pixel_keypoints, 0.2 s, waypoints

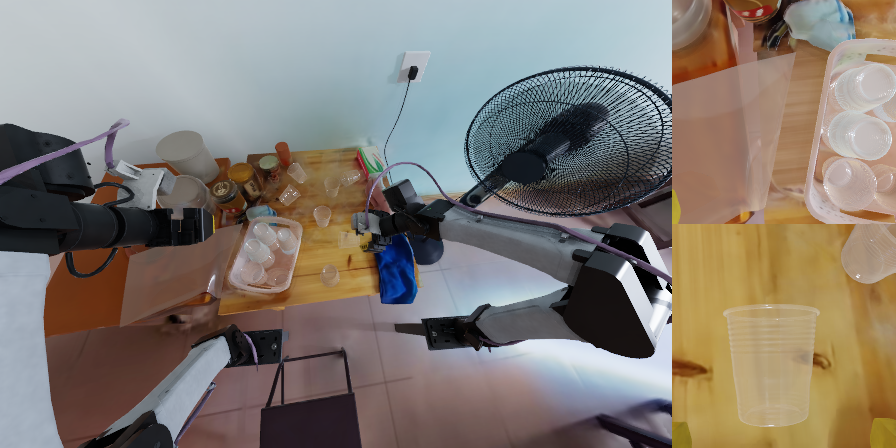R 85 31 605, -62 25 74, -2 -95 30, 73. L -313 4 382, -5 0 100, 100 -4 5, 94. Camera 638, 3 -46 -89

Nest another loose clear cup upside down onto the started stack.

R554503517522534513521497506 L279504501377501501316505500
